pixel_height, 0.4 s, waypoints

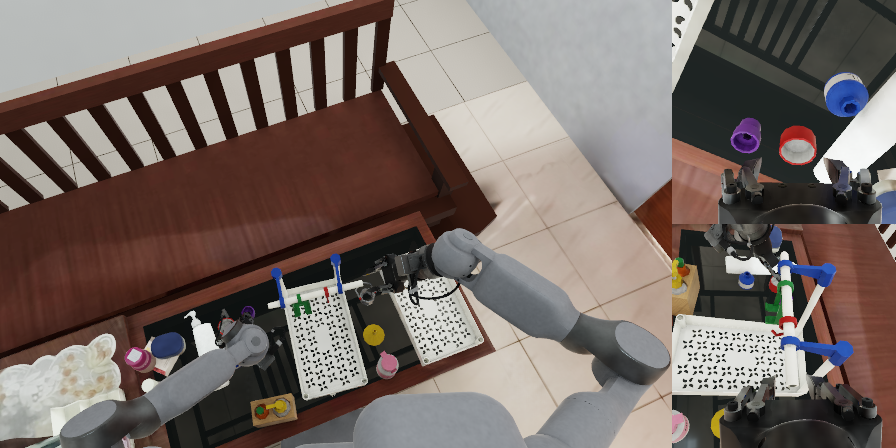R 64 1150 404, -58 81 8, -22 -25 94, 34. L -313 1379 347, -33 88 35, -64 7 -76, 69. Camera 1461, -1 90 44, 100 1 0

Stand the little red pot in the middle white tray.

R367282312500500500501 L228327029496498507501
